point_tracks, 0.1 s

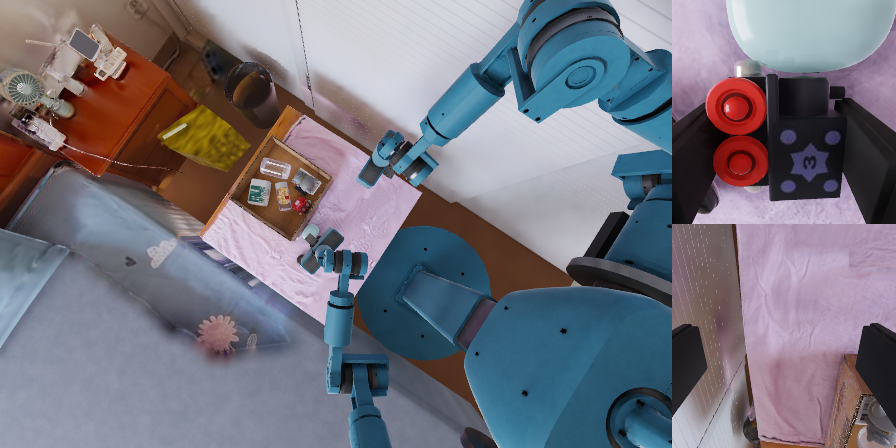R 110 -166 902, 0 -4 100, -55 83 3, 72. L -58 70 1029, -13 -7 99, 66 -75 4, 48. Camera 1052, 0 -5 -100
0: (379.1, 160.6, 0.782)
1: (382.1, 154.5, 0.901)
2: (364.7, 180.6, 0.903)
10: (322.0, 250.2, 0.910)
11: (325.6, 237.3, 1.030)
12: (312.1, 252.4, 1.028)

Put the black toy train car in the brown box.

0: (379.1, 160.5, 0.782)
1: (382.1, 154.4, 0.901)
2: (364.7, 180.6, 0.903)
10: (321.4, 250.4, 0.881)
11: (323.9, 238.6, 1.000)
12: (312.6, 251.3, 0.998)
